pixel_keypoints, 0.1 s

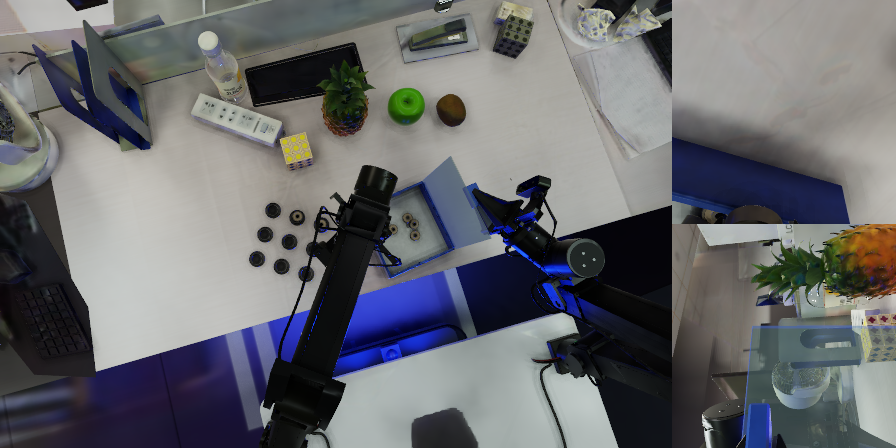R 248 -49 722, -76 -65 3, -11 19 98, 8. L 61 11 832, 8 8 99, -65 -75 12, 21. Camera 882, 1 -13 -99

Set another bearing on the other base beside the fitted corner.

R692524501641458508636462497 L509509499509505498518523500
